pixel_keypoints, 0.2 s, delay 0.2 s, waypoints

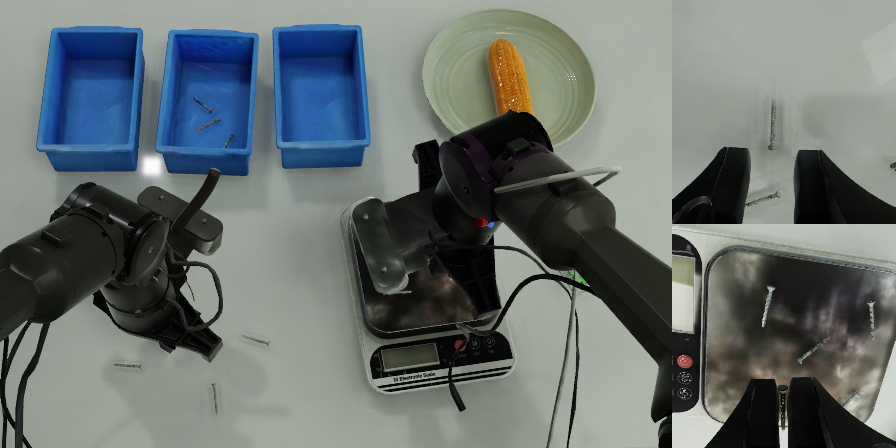R 95 28 828, -8 35 93, -30 -90 31, 3. L -173 98 855, -4 43 90, 84 50 -20, 20. Camera 856, 4 -42 -91

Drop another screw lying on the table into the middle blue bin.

R545370450510439464508408459 L303603532336681528308652527
